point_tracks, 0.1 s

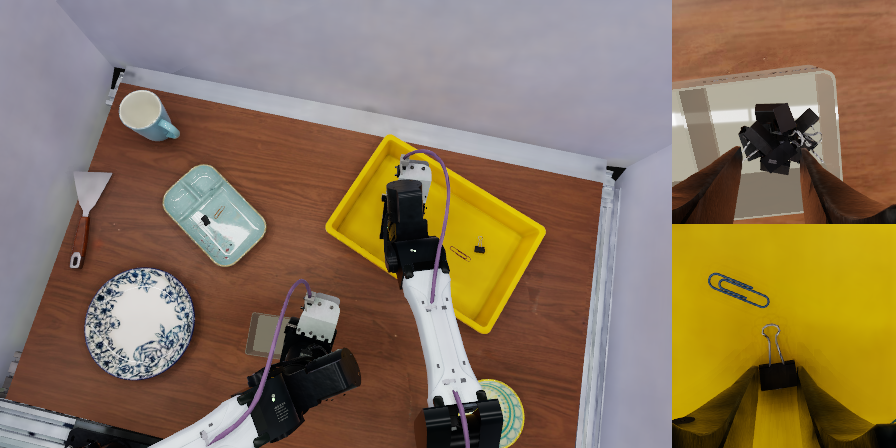R 126 -5 880, 6 -37 93, 99 10 -3, 20. L -49 227 799, 12 -30 94, 96 26 -4, 31. Camera 882, 0 -21 -98
0: (401.2, 245.7, 0.769)
1: (387.1, 220.4, 0.881)
2: (406.2, 222.4, 0.880)
10: (296.6, 386.7, 0.685)
11: (322.9, 348.0, 0.798)
12: (297.0, 340.6, 0.800)

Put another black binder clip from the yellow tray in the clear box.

0: (401.2, 245.7, 0.769)
1: (391.8, 220.9, 0.881)
2: (401.4, 221.9, 0.880)
10: (292.6, 388.2, 0.669)
11: (322.2, 349.1, 0.781)
12: (292.2, 340.2, 0.784)
